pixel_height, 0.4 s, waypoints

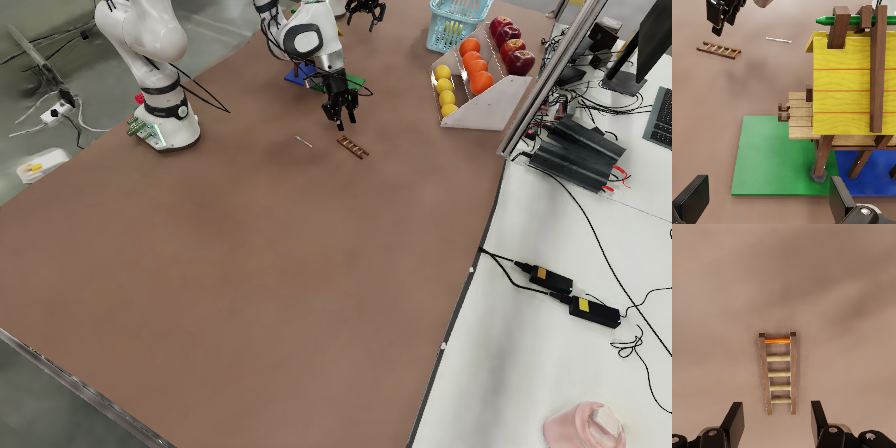R 87 781 956, 33 89 -32, 71 -1 70, 52. L 131 687 1399, -31 65 -69, -91 0 41, 89. Camera 862, 5 82 58, 100 -6 0

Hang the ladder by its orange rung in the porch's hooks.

R350141022500500500501 L359028175500500500501
